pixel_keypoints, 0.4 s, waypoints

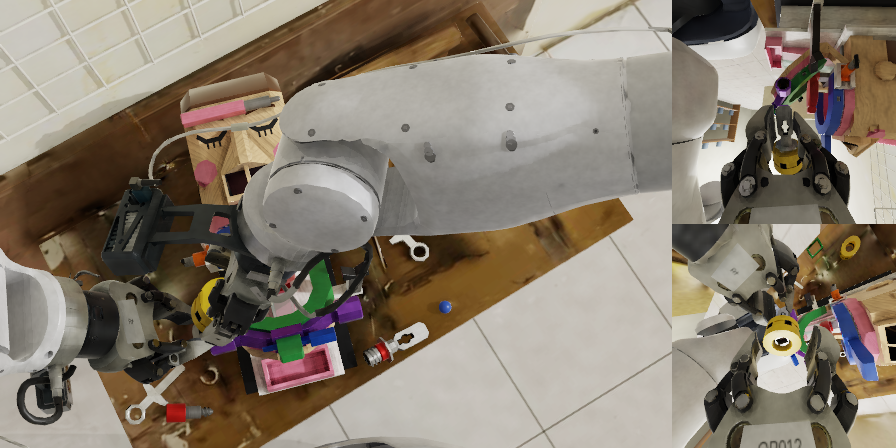R -101 73 803, -41 46 79, 17 -81 56, 66. L -136 104 851, 60 15 78, -22 -91 35, 22. Camera 1114, 0 -26 -97

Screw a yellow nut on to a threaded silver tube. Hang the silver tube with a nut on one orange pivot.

R434535499376682501398567497 L255649501356640498360683503
